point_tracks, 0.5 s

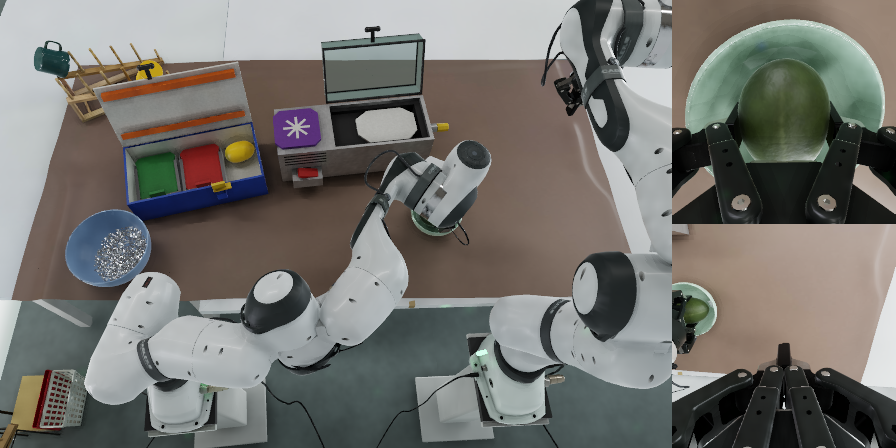R 488 -239 999, 1 44 90, 99 -10 4, 0. L 262 -25 1267, -2 33 94, -14 -94 32, 62. Camera 1163, 0 -44 -90
0: (599.0, 66.1, 0.891)
1: (566.5, 109.2, 0.998)
2: (575.9, 108.3, 0.999)
10: (446.5, 197.2, 1.153)
11: (432.4, 200.1, 1.280)
12: (438.8, 229.2, 1.253)

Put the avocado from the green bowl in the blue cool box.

0: (599.0, 66.1, 0.891)
1: (566.5, 109.3, 0.998)
2: (575.9, 108.4, 0.999)
10: (440.1, 178.2, 1.091)
11: (428.5, 190.2, 1.211)
12: (430.8, 205.9, 1.198)
